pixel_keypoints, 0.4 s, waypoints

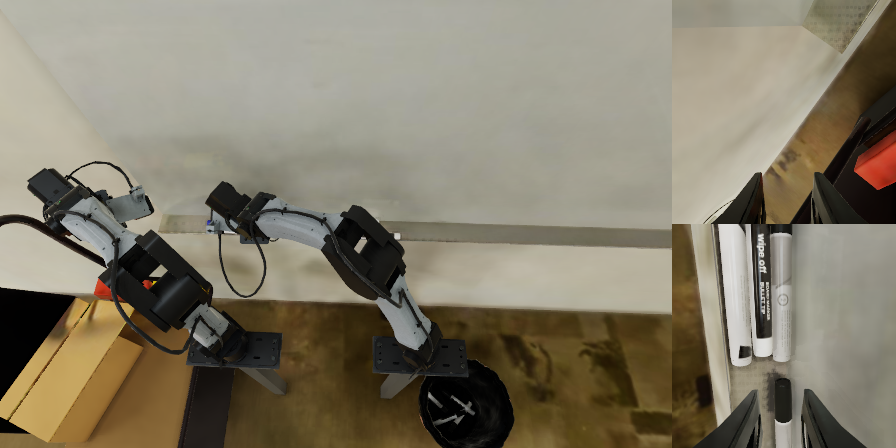R -195 -10 1011, -15 -5 99, 3 -100 -4, 24. L -504 -13 927, -23 0 97, 40 91 10, 28. Camera 965, -1 -47 -88

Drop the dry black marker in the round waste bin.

R459514521458512520457490516 L260490500282504500274479500
